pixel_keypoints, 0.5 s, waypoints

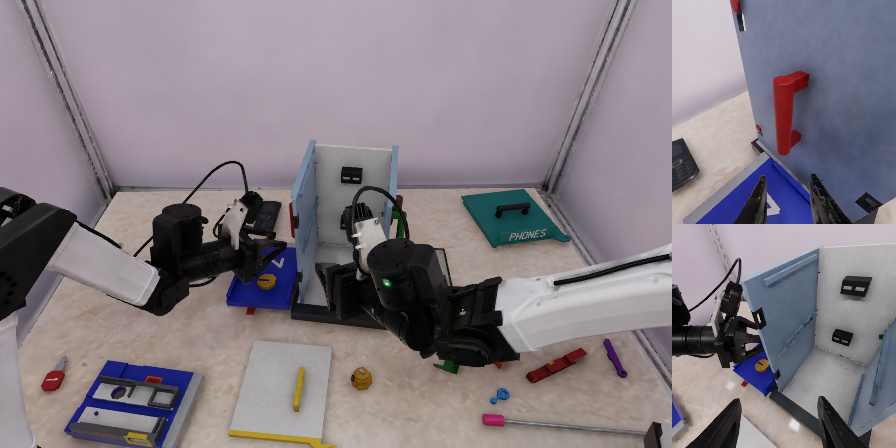R 6 60 645, -50 -31 81, 86 -22 45, 59. L -112 32 791, 77 -21 61, 62 49 -62, 32. Camera 664, 0 -76 -65

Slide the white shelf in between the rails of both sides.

R551613500480571498527550502 L355631336430610384406602391
